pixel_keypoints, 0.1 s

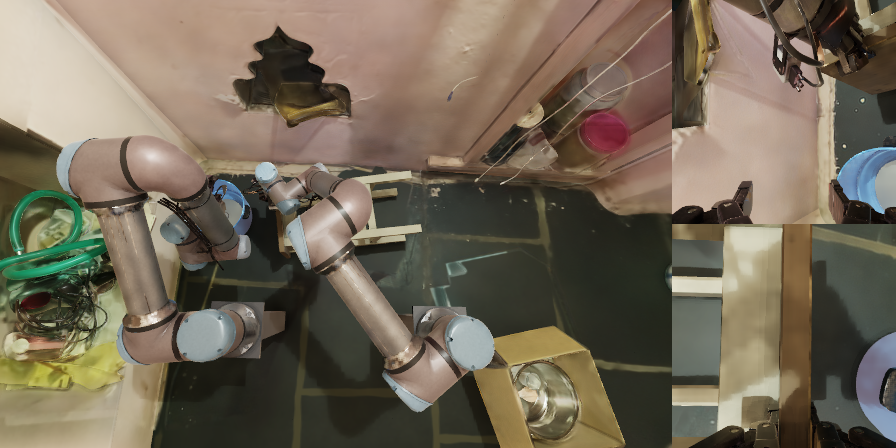R -259 -104 1360, -5 24 97, -99 12 -9, 23. L -446 -138 1148, 6 -52 85, -5 85 52, 64. Camera 1626, -1 -26 -97

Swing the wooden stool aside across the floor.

R438438521445453518440454520 L371473528386460521381435524
